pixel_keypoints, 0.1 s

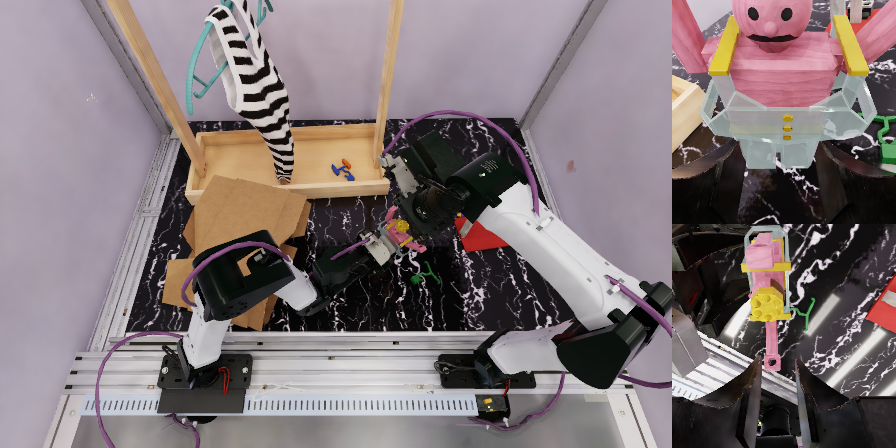R 165 17 714, -18 17 97, 81 -53 24, 27. L 126 39 859, 79 -52 32, 59 79 -17, 54. Camera 853, -2 -51 -86

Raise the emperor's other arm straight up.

R614501482578526485593511483 L513567499555533503547516495
